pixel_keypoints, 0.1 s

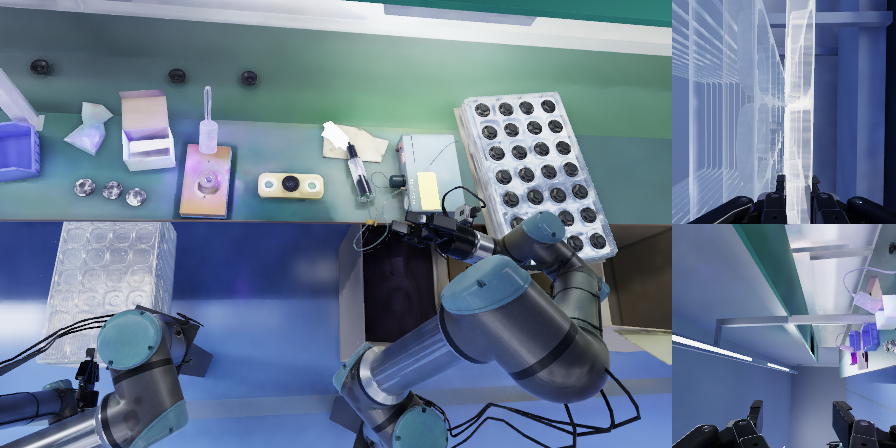R 142 -6 977, -91 -31 -27, -36 29 88, 60. L -773 407 1433, -5 -92 39, 14 -39 -91, 19. Camera 1180, 14 -33 -93

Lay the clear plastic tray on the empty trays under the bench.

R612521500574489503557503497 L253750503256689499261692508
